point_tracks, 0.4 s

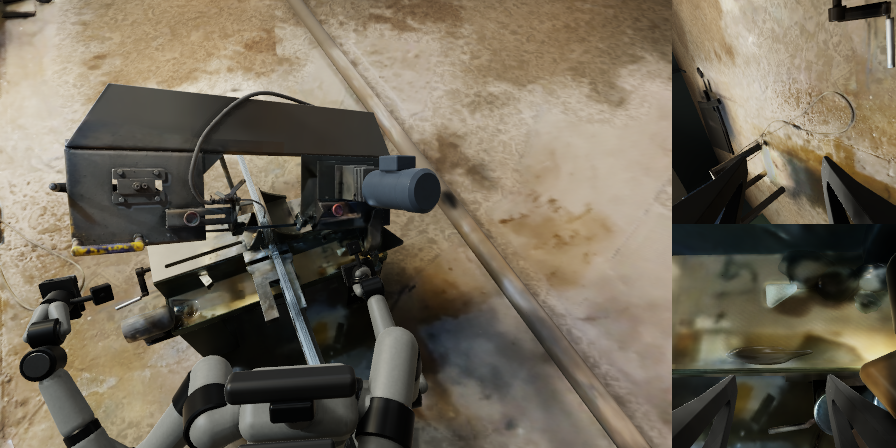R 57 147 1361, -25 -14 96, 93 -30 20, 56. L -664 157 987, -29 -25 92, 8 96 28, 47. Camera 1725, 1 -55 -84
0: (363.4, 275.4, 1.246)
1: (342.3, 269.8, 1.353)
2: (362.4, 262.8, 1.368)
10: (55.5, 307.3, 0.876)
11: (76.8, 298.3, 0.996)
12: (69.7, 274.0, 0.978)

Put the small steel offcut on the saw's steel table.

0: (357.6, 261.3, 1.299)
1: (337.3, 257.1, 1.405)
2: (356.6, 250.3, 1.422)
10: (86.7, 306.8, 1.002)
11: (103.9, 307.7, 1.121)
12: (97.6, 285.0, 1.114)
